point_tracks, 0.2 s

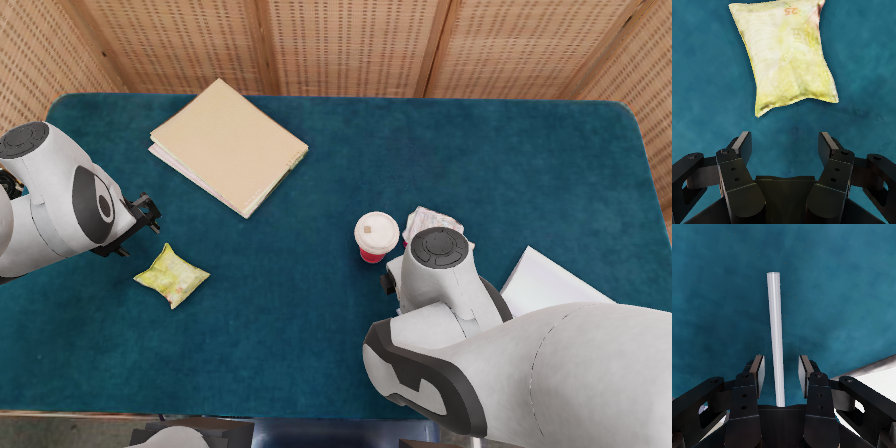R 158 213 794, 10 57 82, 92 -37 14, 32. L -387 29 854, 4 42 91, -73 63 -26, 60. Camera 861, 0 -37 -93
0: (427.1, 314.8, 0.696)
1: (409.8, 346.8, 0.790)
2: (435.1, 335.3, 0.798)
10: (106.5, 211.4, 0.745)
11: (120.9, 252.1, 0.843)
12: (155.6, 225.9, 0.864)

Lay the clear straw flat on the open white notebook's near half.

0: (425.6, 317.0, 0.698)
1: (409.3, 348.9, 0.792)
2: (434.1, 336.5, 0.800)
10: (106.5, 211.4, 0.745)
11: (121.0, 252.1, 0.843)
12: (155.6, 225.9, 0.864)
